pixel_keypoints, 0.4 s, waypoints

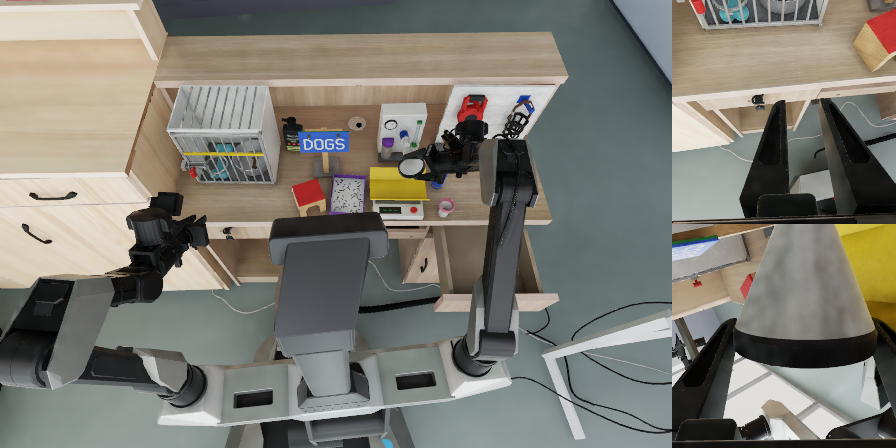R 210 -157 1025, -75 -1 66, 52 59 61, 74. L -310 -12 837, 11 -49 87, 99 6 -9, 20. Camera 997, -2 -46 -89

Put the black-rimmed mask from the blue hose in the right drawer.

R645440461603448512617462473 L337535500373493500354492501
